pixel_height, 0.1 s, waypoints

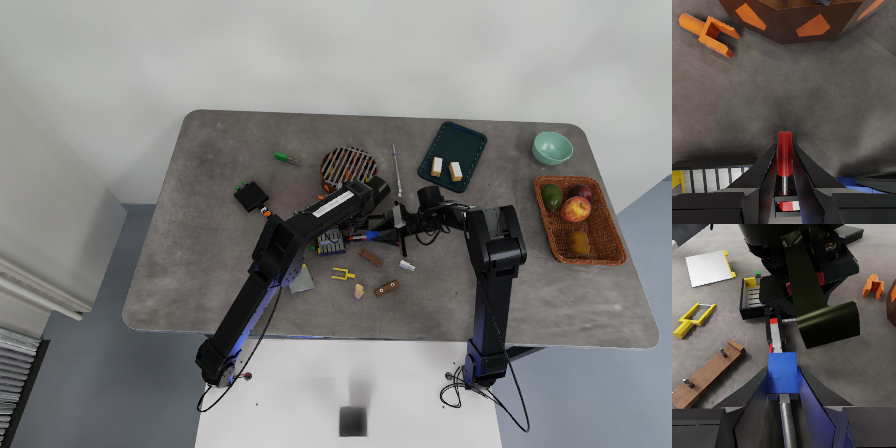R 131 963 505, -87 50 -5, -3 6 100, 24. L 58 956 536, -7 96 29, 100 5 8, 10. Camera 979, 2 87 49, 100 -2 0

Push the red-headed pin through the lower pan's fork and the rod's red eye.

R375234015502501500476 L352226021497502498490
